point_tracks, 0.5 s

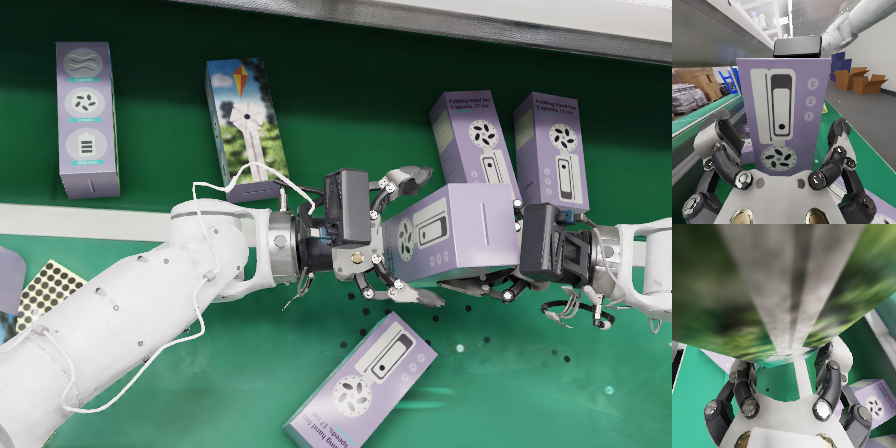R 123 21 724, -97 -11 20, 16 -96 24, 84. L 109 13 670, 100 -7 -5, 6 98 -20, 120. Camera 849, 23 -34 -91
0: (559.4, 256.3, 0.699)
1: (441.1, 289.0, 0.711)
2: (452.4, 198.7, 0.736)
10: (325.6, 244.8, 0.676)
11: (448.0, 304.8, 0.656)
12: (435.5, 171.3, 0.684)

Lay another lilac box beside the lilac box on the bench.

0: (557.8, 257.1, 0.699)
1: (440.8, 277.5, 0.712)
2: (449.7, 209.6, 0.732)
10: (325.2, 245.0, 0.677)
11: (447.6, 305.1, 0.656)
12: (435.1, 171.2, 0.684)
